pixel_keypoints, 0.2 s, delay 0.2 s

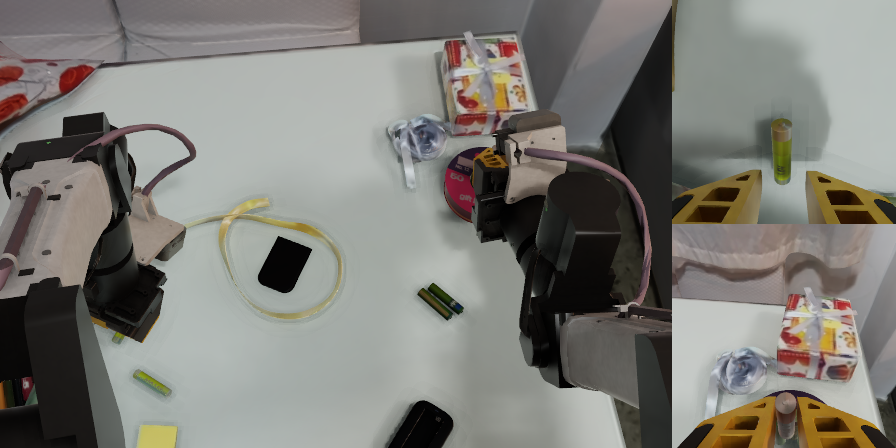R 169 -69 805, -18 -69 70, 98 -19 7, 9. L -224 101 804, -9 59 80, 92 36 -16, 22. Camera 786, 0 -46 -89

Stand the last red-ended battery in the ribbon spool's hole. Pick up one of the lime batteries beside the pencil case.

R701525512652408513673404512 L262556488301662491263636493
